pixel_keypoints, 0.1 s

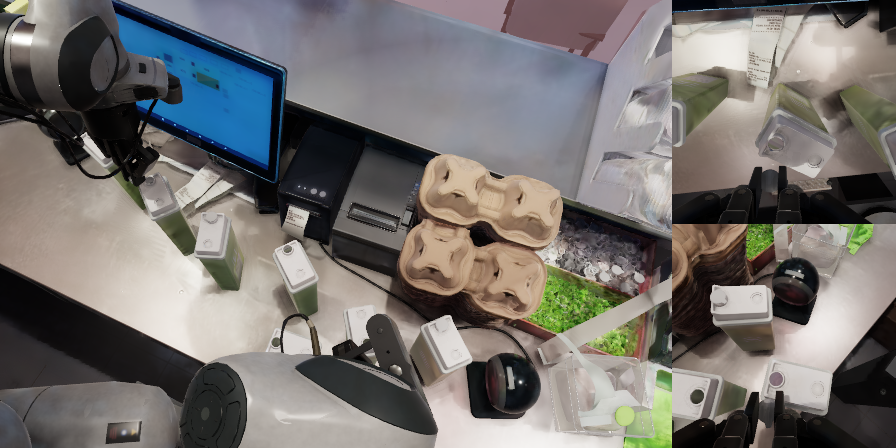R 61 225 625, 43 27 86, 32 85 -42, 17. L -340 -81 789, -10 59 80, 85 47 -24, 17. Camera 906, 0 -45 -89

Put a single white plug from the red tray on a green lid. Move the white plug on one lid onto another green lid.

R510761513544744504549767516 L280347498304431501295424496
